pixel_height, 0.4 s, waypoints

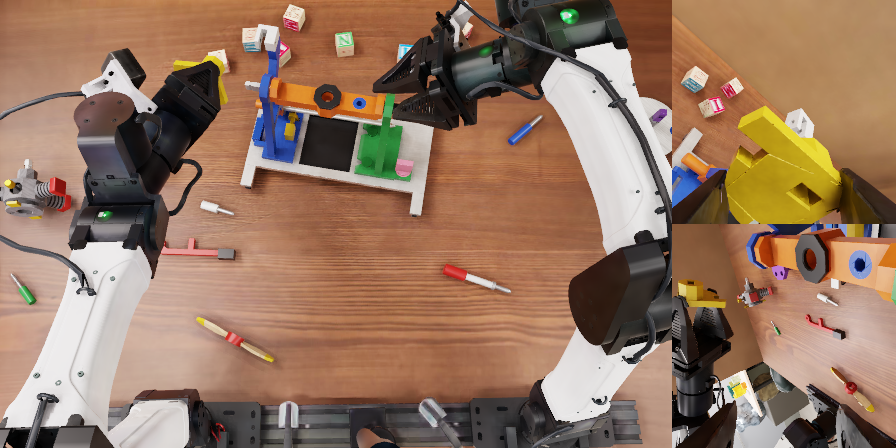R 63 614 351, -84 54 1, 53 82 -23, 48. L -176 626 384, 28 31 91, 60 -80 9, 52. Camera 886, -1 95 30, 100 1 0

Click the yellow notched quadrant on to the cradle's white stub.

R369101277485495512499 L288104251546544515485
